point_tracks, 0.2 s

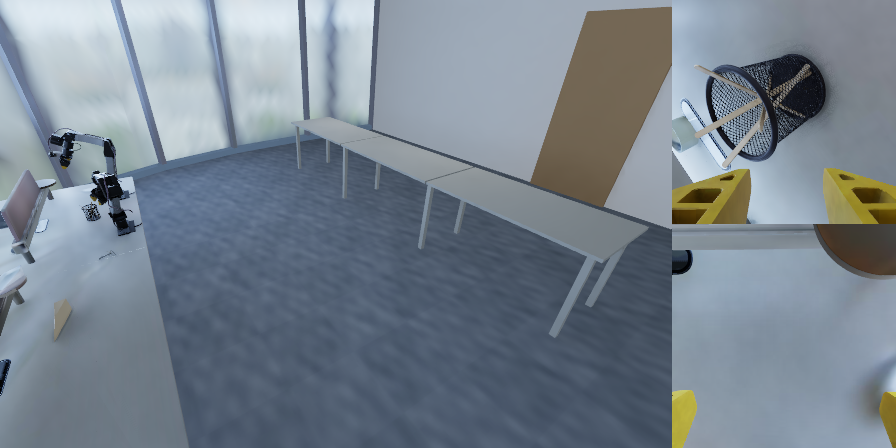R -2044 -440 2379, -38 90 23, -54 -42 73, 94. L -1666 -156 2210, -58 63 52, 78 61 14, 34. Camera 1129, 0 -86 -51
0: (67.6, 150.4, 2.351)
1: (63.9, 167.7, 2.337)
2: (65.2, 163.5, 2.420)
10: (101.2, 189.9, 2.148)
11: (101.3, 204.1, 2.213)
12: (94.4, 199.3, 2.206)

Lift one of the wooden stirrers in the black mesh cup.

10: (100.9, 190.1, 2.152)
11: (100.8, 204.1, 2.218)
12: (94.0, 199.3, 2.210)
